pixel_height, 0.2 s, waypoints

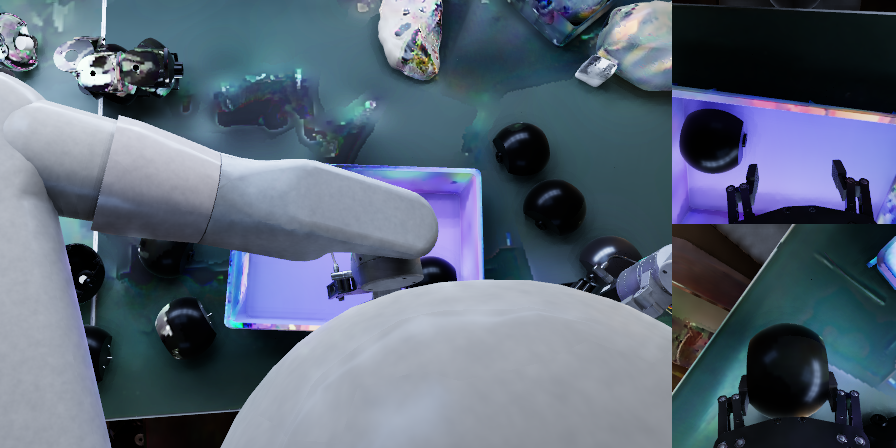R 337 821 95, -12 98 -13, -70 1 71, 68. L 45 793 133, 0 100 -1, -99 0 -16, 70. Camera 899, 0 96 27, 100 0 0

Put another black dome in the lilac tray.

R583313101501494501459 L343290107501495501501
